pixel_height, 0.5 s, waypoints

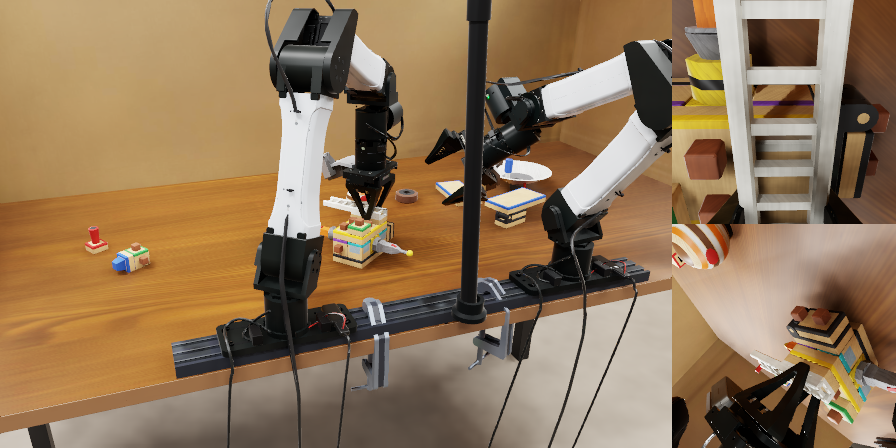R 199 383 1084, -77 60 20, 27 59 -76, 95. L 64 433 1050, 0 100 -1, 54 1 84, 31. Camera 517, 0 40 92, 100 1 0

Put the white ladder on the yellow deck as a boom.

R440180134500500500501 L370211083500500500515
